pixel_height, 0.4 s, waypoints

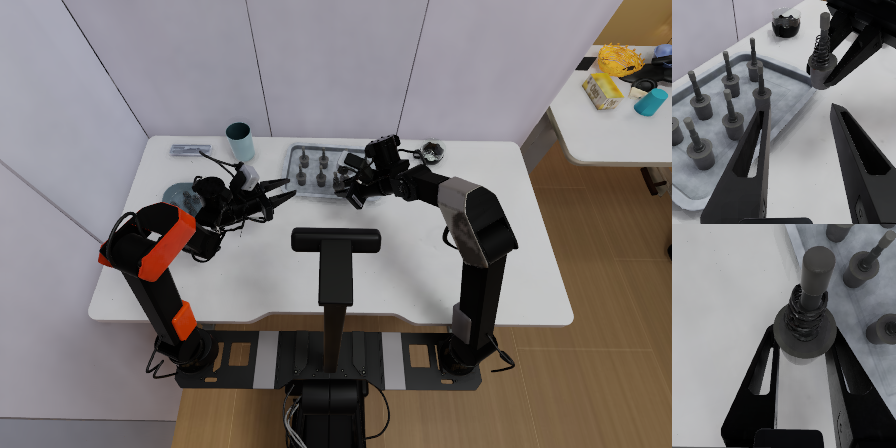R 23 754 531, -69 65 32, 38 -5 92, 25. L -100 704 500, 87 9 49, 49 -3 -87, 34. Camera 873, 2 87 49, 100 -2 0

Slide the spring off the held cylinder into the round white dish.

R331187130502504514489 L302185167504507495501
